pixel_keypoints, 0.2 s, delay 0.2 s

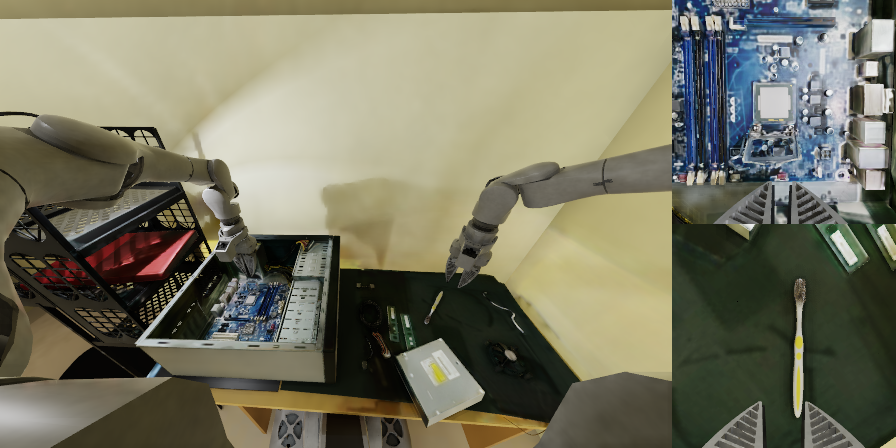R 411 197 651, 5 80 59, -74 -37 56, 25. L -342 191 744, 0 83 55, -100 -2 4, 10. Base. Camera 676, 0 -84 -55

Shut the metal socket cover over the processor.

R630548500627591495609578504 L405550487411584486415585487 B500500500
